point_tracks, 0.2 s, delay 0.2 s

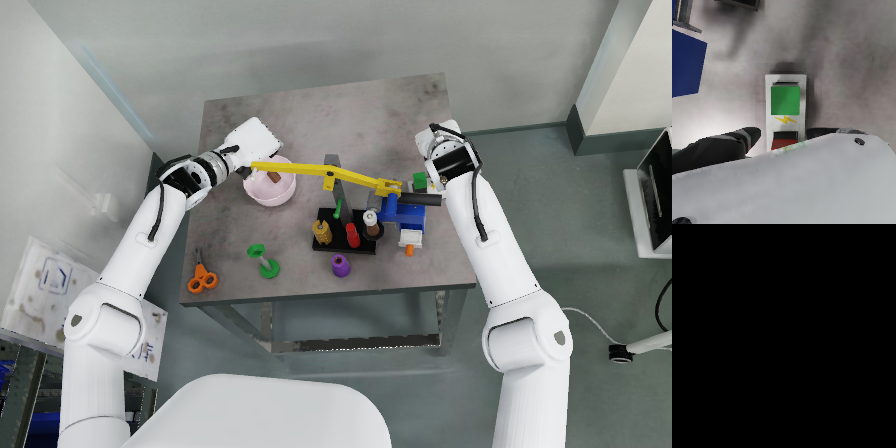R 188 -107 957, -6 50 87, -11 -87 49, 35, tips -39 122 190, -44 175 208, -50 121 152, -70 125 143, -91 130 136. L -152 -135 1036, 15 19 97, 71 -71 2, 24, tips 22 98 202, 22 159 213, 33 118 159, 55 122 155, 77 127 151. Camera 908, -15 -45 -88
0: (446.6, 130.1, 0.853)
1: (433.6, 181.7, 0.944)
2: (428.0, 159.3, 0.971)
3: (-0.039, 0.122, 0.190)
4: (-0.044, 0.175, 0.208)
5: (-0.050, 0.121, 0.152)
6: (-0.070, 0.125, 0.143)
7: (-0.091, 0.130, 0.136)
10: (246.9, 141.7, 0.920)
11: (272.7, 154.1, 1.036)
12: (258.2, 168.5, 1.035)
13: (0.022, 0.098, 0.202)
14: (0.022, 0.159, 0.213)
15: (0.033, 0.118, 0.159)
16: (0.055, 0.122, 0.155)
17: (0.077, 0.127, 0.151)

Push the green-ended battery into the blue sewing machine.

0: (441.3, 131.5, 0.859)
1: (427.8, 184.2, 0.947)
2: (421.8, 159.5, 0.977)
3: (-0.039, 0.123, 0.190)
4: (-0.045, 0.174, 0.208)
10: (246.8, 141.7, 0.919)
11: (273.8, 153.1, 1.036)
12: (257.3, 169.3, 1.035)
13: (0.022, 0.099, 0.202)
14: (0.022, 0.158, 0.213)
